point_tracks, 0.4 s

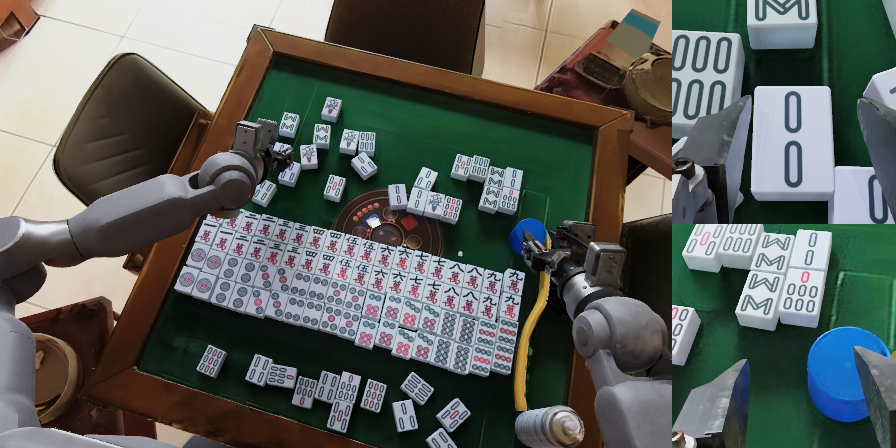R 365 18 918, 1 -41 91, 100 0 -1, 45. L -122 -170 1123, 20 -35 92, 96 26 -11, 44. Camera 992, 0 -39 -92
0: (564.7, 266.8, 0.809)
1: (520.2, 234.1, 0.919)
2: (556.0, 234.3, 0.918)
10: (262.6, 159.5, 1.013)
11: (294.3, 150.5, 1.119)
12: (266.9, 143.5, 1.126)

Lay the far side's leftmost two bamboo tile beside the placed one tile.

0: (564.8, 266.5, 0.809)
1: (520.1, 233.9, 0.919)
2: (556.2, 234.1, 0.918)
10: (265.0, 163.3, 1.038)
11: (295.7, 154.0, 1.145)
12: (268.5, 147.1, 1.152)
